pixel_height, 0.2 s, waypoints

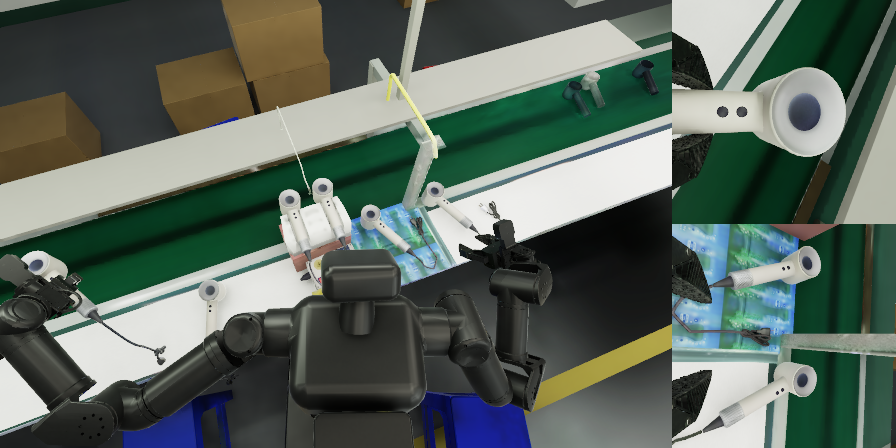R 436 1092 522, -31 69 65, 90 0 43, 63. L -777 953 316, -49 79 37, 60 0 80, 38. Camera 1355, -1 88 48, 100 1 0

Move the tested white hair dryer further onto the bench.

R468241263500500500501 L060278388499492499462
